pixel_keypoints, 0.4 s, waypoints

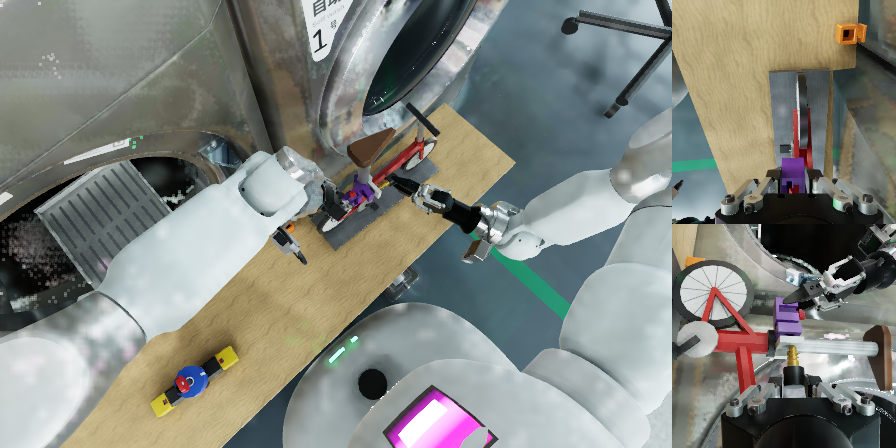R 127 -91 842, -90 -44 -7, 14 -14 -98, 25. L 23 -47 824, 38 1 93, -60 -76 25, 25. Camera 1180, 0 -31 -95

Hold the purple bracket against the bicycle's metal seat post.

R608473500557438492560434512 L488460500506459498516475502
